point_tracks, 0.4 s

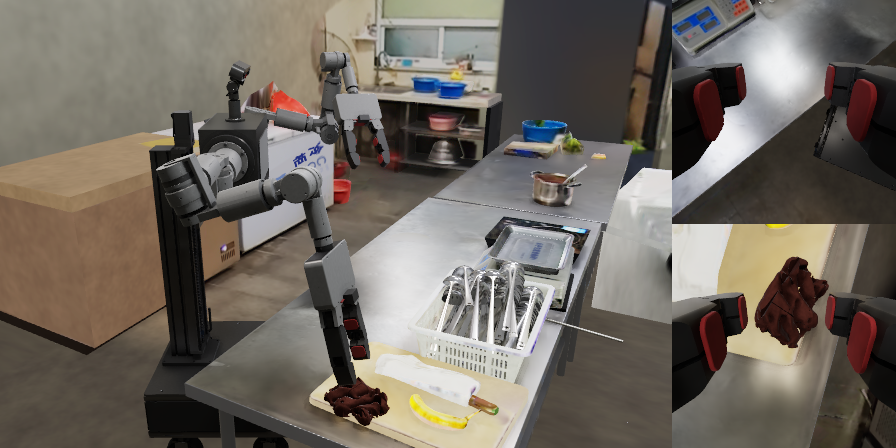R 42 332 1385, 23 96 17, -31 23 -92, 106. L 130 -232 2242, 20 94 -27, -94 11 -33, 106. Base. Camera 900, 0 -94 -34
0: (342.2, 318.0, 1.365)
1: (361.2, 354.0, 1.443)
2: (346.0, 378.5, 1.327)
10: (363.3, 134.4, 2.275)
11: (354.8, 164.1, 2.221)
12: (385.3, 161.7, 2.263)
base: (0.000, 0.000, 0.000)

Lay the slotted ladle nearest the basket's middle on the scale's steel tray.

0: (328.7, 308.1, 1.333)
1: (345.6, 344.5, 1.417)
2: (343.4, 368.0, 1.294)
10: (363.3, 134.5, 2.275)
11: (354.8, 164.1, 2.221)
12: (385.3, 161.7, 2.263)
